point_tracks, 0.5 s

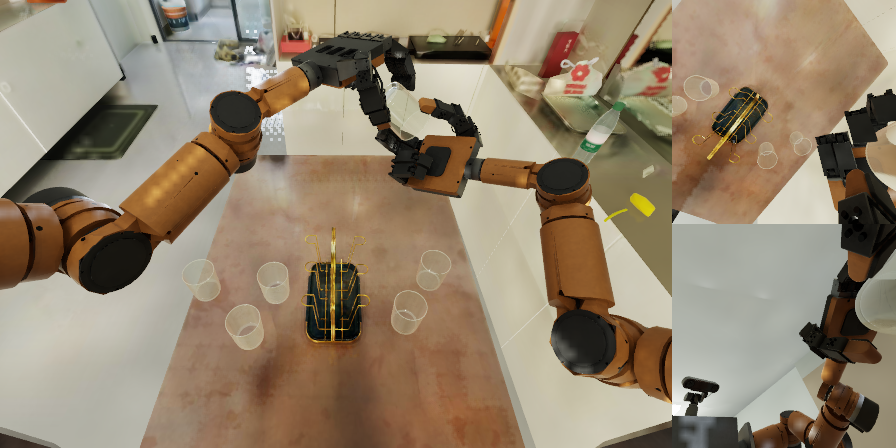R 144 -224 666, -58 -54 -60, 81 -34 -48, 44, tips -87 -62 158, -119 -139 142, -82 -144 143, -37 -90 42, -19 -109 36. L 100 -234 654, 42 69 59, 18 -70 69, 105, tips -94 60 159, -143 171 147, -119 193 145, -37 91 43, -18 109 35. Base. Head 0 49. Camera 799, 2 -67 -74
0: (428.5, 155.3, 0.739)
1: (391.1, 124.1, 0.682)
2: (419.4, 108.6, 0.651)
3: (-0.087, -0.062, 0.158)
4: (-0.119, -0.139, 0.142)
5: (-0.082, -0.144, 0.143)
6: (-0.037, -0.090, 0.042)
7: (-0.019, -0.109, 0.036)
10: (363.0, 50.4, 0.583)
11: (387.0, 96.4, 0.697)
12: (382.7, 124.5, 0.610)
13: (-0.094, 0.060, 0.159)
14: (-0.143, 0.171, 0.147)
15: (-0.119, 0.193, 0.145)
16: (-0.037, 0.091, 0.043)
17: (-0.018, 0.109, 0.035)
base: (0.000, 0.000, 0.000)
head: (0.000, 0.847)

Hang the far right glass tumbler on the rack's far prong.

0: (428.2, 154.8, 0.738)
1: (392.0, 122.6, 0.679)
2: (418.2, 108.3, 0.651)
5: (-0.083, -0.144, 0.143)
6: (-0.038, -0.091, 0.042)
10: (363.6, 49.0, 0.584)
11: (387.6, 96.7, 0.692)
12: (384.0, 120.6, 0.618)
13: (-0.094, 0.065, 0.156)
14: (-0.130, 0.157, 0.152)
15: (-0.106, 0.178, 0.150)
